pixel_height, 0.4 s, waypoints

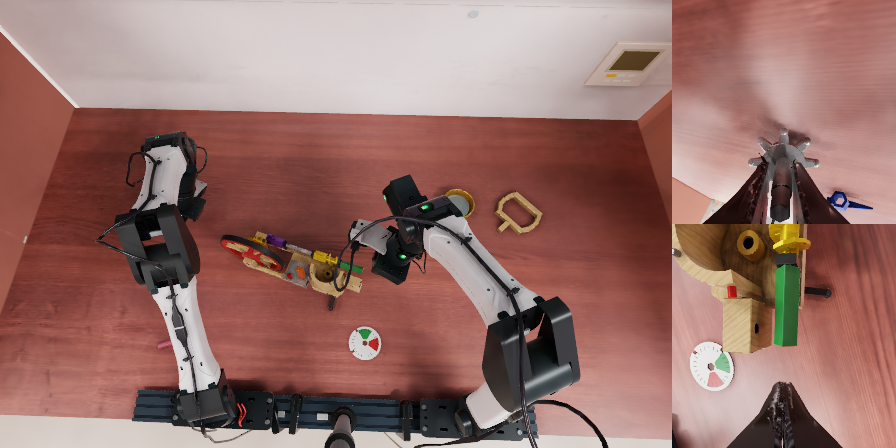R 80 817 230, -37 92 -12, 34 25 91, 0. L -390 899 363, -35 88 -33, 92 26 -28, 13. Camera 934, -1 93 38, 100 1 0

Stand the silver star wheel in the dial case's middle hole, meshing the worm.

R377269117500500500500 L177225033500500499487
